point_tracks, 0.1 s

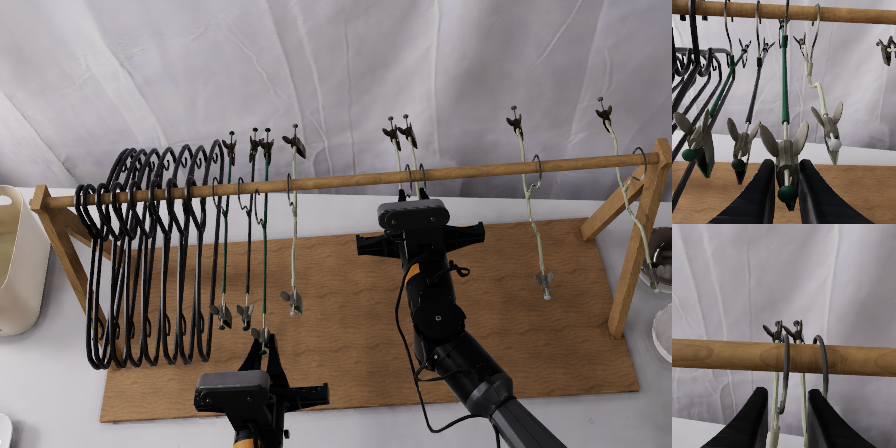R 104 -33 909, -6 -73 69, 99 -10 -3, 21. L -90 158 857, 0 -76 65, 99 -8 -9, 12. Camera 1075, -8 -56 -83
0: (425.7, 268.0, 0.826)
1: (397.8, 201.6, 0.909)
2: (427.6, 198.5, 0.908)
10: (258.8, 437.0, 0.779)
11: (278.0, 346.0, 0.856)
12: (253.1, 347.6, 0.859)

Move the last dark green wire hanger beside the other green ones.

0: (431.0, 290.5, 0.804)
1: (401.4, 220.5, 0.887)
2: (432.7, 217.2, 0.886)
10: (258.3, 419.5, 0.782)
11: (273.1, 330.9, 0.860)
12: (257.9, 331.9, 0.862)
